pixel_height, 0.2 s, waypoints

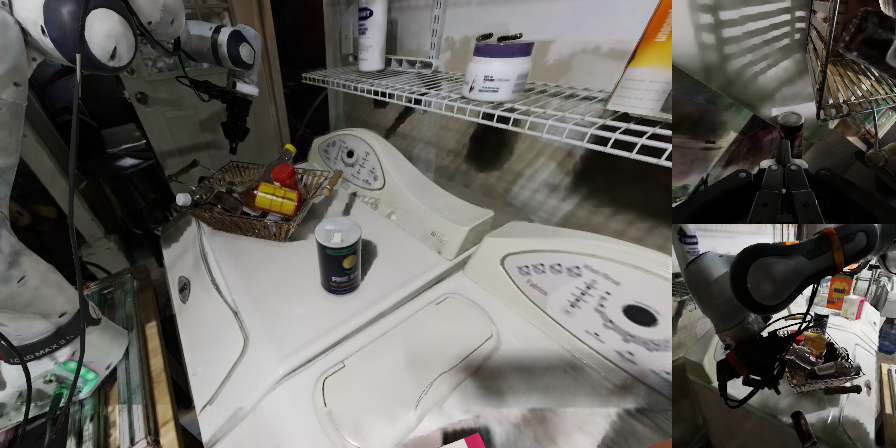R -347 328 837, -28 89 -36, -21 -42 -88, 0. Camera 440, -3 61 79, 100 4 0

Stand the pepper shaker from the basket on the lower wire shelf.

R218147129511504496501
